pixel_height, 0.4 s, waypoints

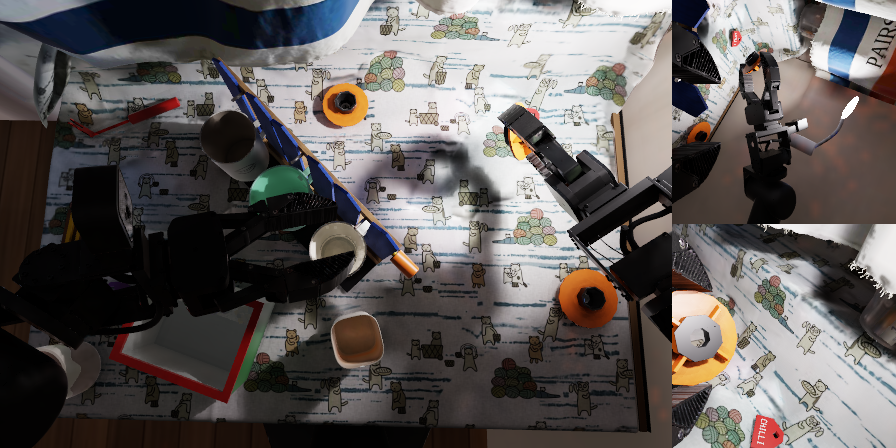R 248 549 217, -31 54 78, 62 74 -27, 81. L -6 409 50, 96 19 22, 28 -40 -87, 53. Camera 691, -1 99 15, 100 1 0

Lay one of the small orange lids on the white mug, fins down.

R484127197501499550459 L353119341490486453499
